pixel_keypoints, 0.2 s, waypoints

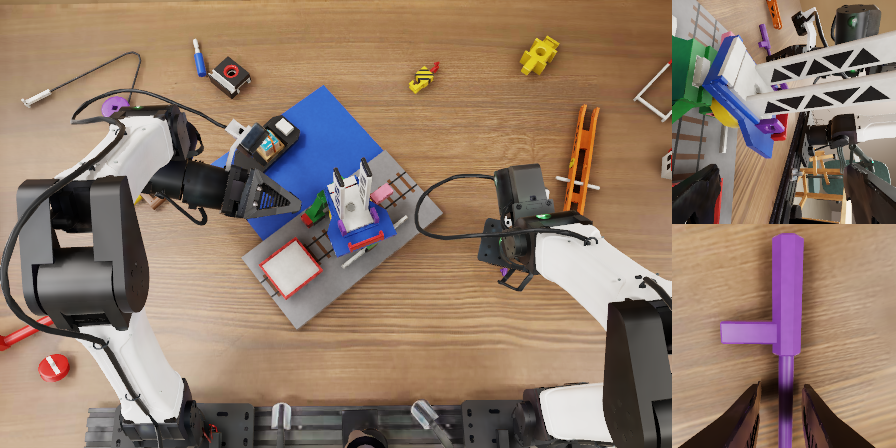R 276 40 902, 16 9 98, 96 22 -18, 24. L -69 -28 794, 95 21 23, 23 0 -97, 68. Camera 890, -1 -31 -95

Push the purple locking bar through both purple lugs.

R683531500659532500683541500 L367442500457469503447472497
